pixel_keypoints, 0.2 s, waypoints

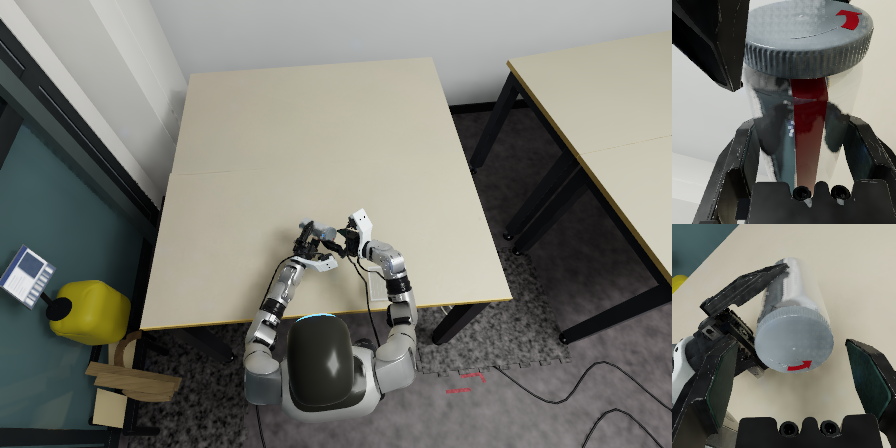R -10 38 1076, -79 -27 55, 61 -38 70, 72. L -64 15 1117, 38 -84 39, 36 52 77, 52. Camera 1099, -2 -50 -86

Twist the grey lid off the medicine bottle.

R527536504486526507503509501 L463558500481511486477503514
